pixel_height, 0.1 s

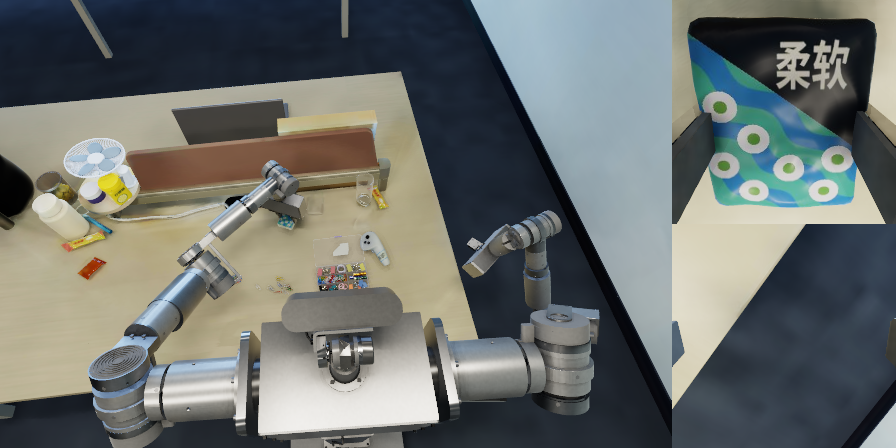R 405 1091 514, 0 96 27, 71 -19 68, 80. L -194 1181 719, 3 100 7, 94 0 -35, 47. Camera 1237, -2 86 51, 100 2 0

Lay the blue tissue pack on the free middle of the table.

R476258146 L274224064500519500498
